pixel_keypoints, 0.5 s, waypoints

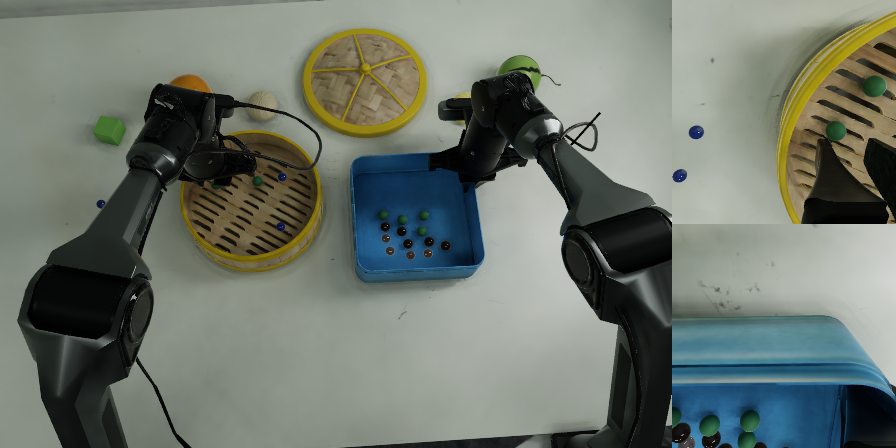R 213 -66 909, 2 43 90, 100 -5 0, 3. L -189 -70 867, -5 27 96, 99 14 1, 27. Camera 855, -1 -35 -94

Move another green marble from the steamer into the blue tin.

R647377500625439500637438500 L368393536398442531365435531
